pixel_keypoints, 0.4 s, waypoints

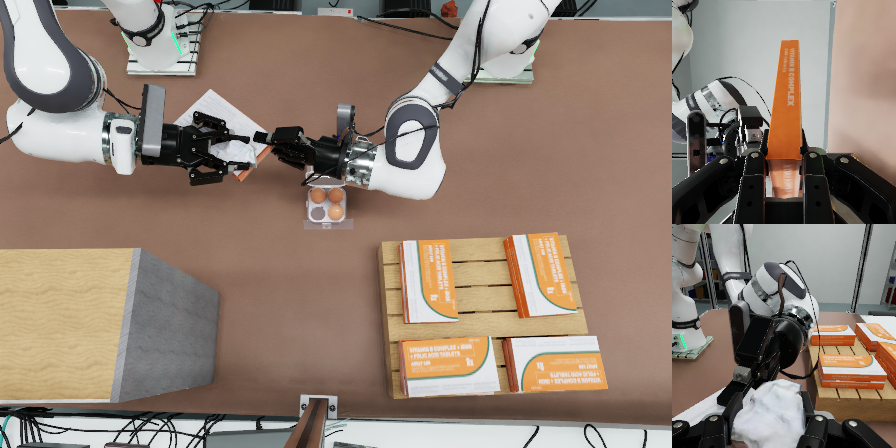R -171 -132 753, 95 5 32, 6 94 -32, 52. L -146 -163 793, -97 -24 7, 0 31 95, 25. Camera 1040, 0 -32 -95

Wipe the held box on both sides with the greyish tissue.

R301330532369334523369356542 L486396500428380485426372515
